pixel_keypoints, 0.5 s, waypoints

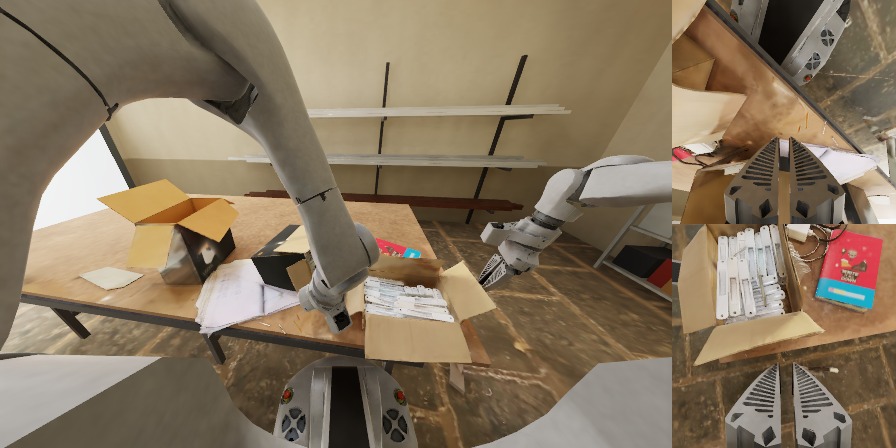R 475 193 601, -17 81 56, 34 -48 81, 21. L -76 256 588, -26 55 80, -82 31 -48, 16. Base. Camera 566, 0 -89 -45

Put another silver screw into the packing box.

R673550500650599493645581506 L457635465443660439457646459 B500500500
